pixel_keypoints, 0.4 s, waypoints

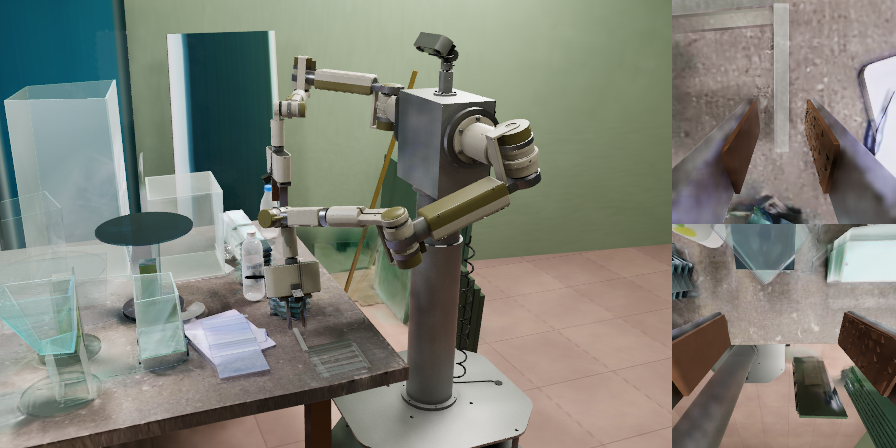R -183 -74 2125, 0 94 34, -35 -32 88, 83. L -107 275 1806, 9 99 5, -95 10 -28, 33. Camera 913, 0 -94 -34

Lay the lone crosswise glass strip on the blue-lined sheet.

R443413500448474498440459502 L457594504455660505469656503
